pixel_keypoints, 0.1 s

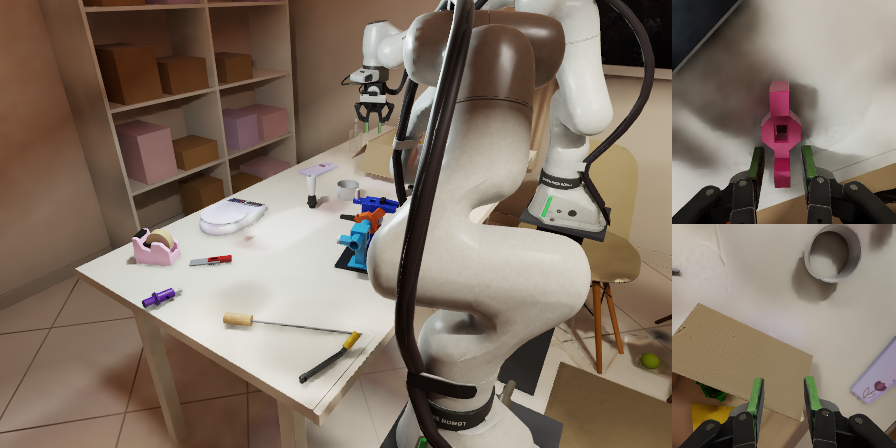R 132 -334 1510, 1 88 48, -99 -5 10, 34. L 272 60 1202, 2 89 46, 85 -26 46, 31. Camera 642, -1 -88 -48

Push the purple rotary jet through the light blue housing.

R538307500543359500531359500 L600472498604526500589534497
